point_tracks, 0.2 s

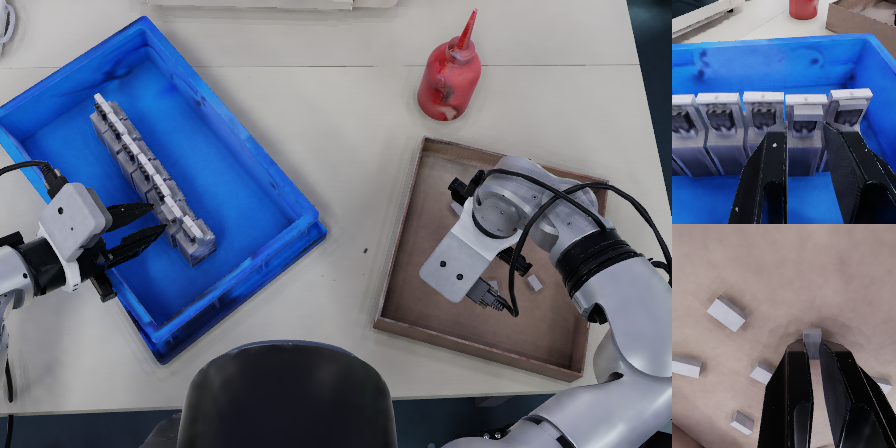R 149 27 902, -7 35 94, -78 -61 17, 8. L -183 -4 820, 74 -37 56, 57 78 -25, 20. Camera 861, 6 -34 -94
0: (501.3, 209.1, 0.790)
1: (483.8, 257.0, 0.900)
2: (463.3, 241.4, 0.905)
10: (35.8, 268.6, 0.754)
11: (161.1, 235.7, 0.815)
12: (140.1, 204.2, 0.825)

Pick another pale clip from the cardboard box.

0: (501.2, 209.2, 0.790)
1: (480.8, 255.0, 0.901)
2: (466.0, 243.7, 0.904)
10: (33.6, 269.9, 0.753)
11: (159.6, 237.2, 0.814)
12: (138.8, 205.6, 0.824)
